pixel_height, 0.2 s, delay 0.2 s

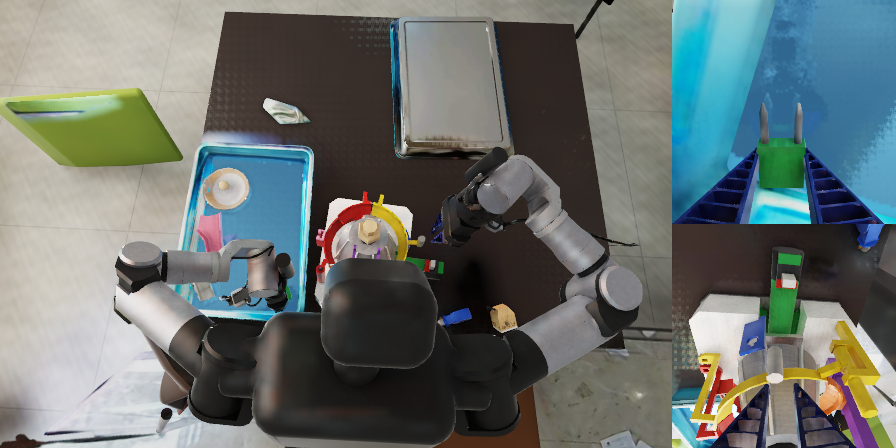R 232 1080 377, -26 96 -4, -2 -5 -100, 22. L -171 1303 279, -3 100 -3, -32 2 95, 38. Camera 1341, -1 94 35, 100 1 0

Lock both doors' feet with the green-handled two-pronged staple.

R424226274488521503504 L280287088503496496462
